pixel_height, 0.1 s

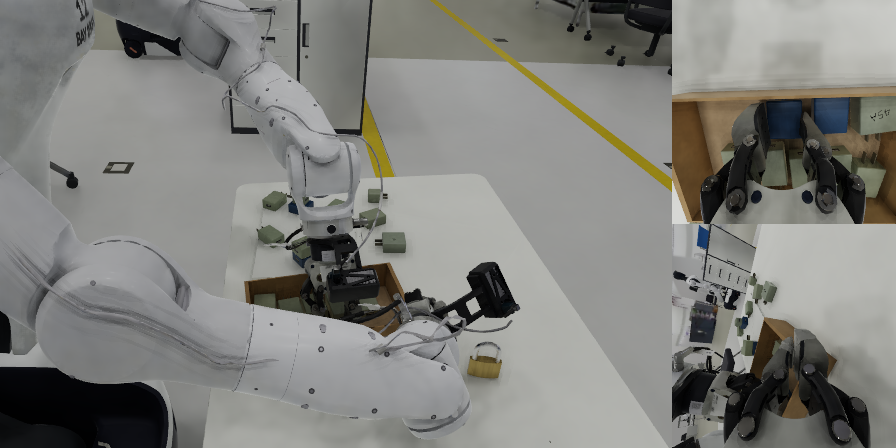R 133 540 589, 18 39 90, 44 79 -43, 0. L 1 580 583, 9 90 -43, -98 0 -21, 38. Camera 612, 0 55 83, 100 0 0

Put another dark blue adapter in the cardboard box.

R421311065498500502500 L333332028500500500485
